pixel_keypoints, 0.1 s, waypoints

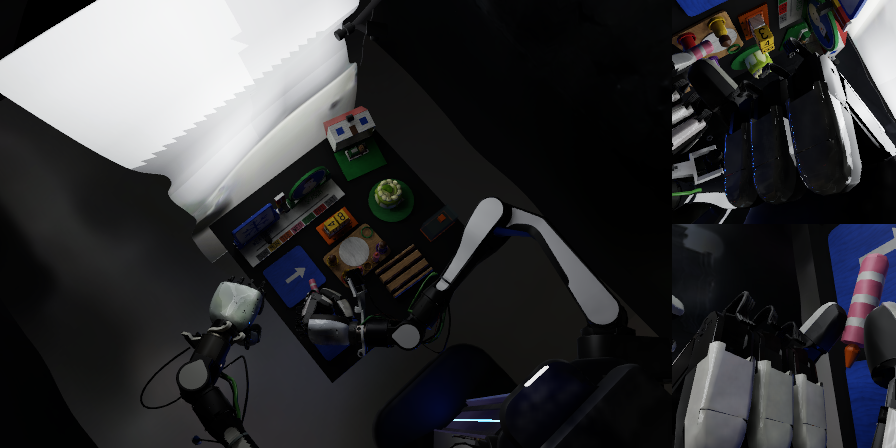R -42 161 1312, -29 -18 94, 95 -21 25, 12, tips 41 90 65, 43 52 70, 23 74 5, 38 72 -9, 49 71 -26. L -166 201 1226, 62 30 73, 15 -95 27, 18, tips 34 -95 73, 35 -49 74, 17 -76 7, 31 -76 -4, 42 -79 -24. Camera 1392, 0 -28 -96

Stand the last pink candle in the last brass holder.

R500575492480567495489567494t500500500i500500500 L378625501424626501420657500t500501500i500499499m500500500
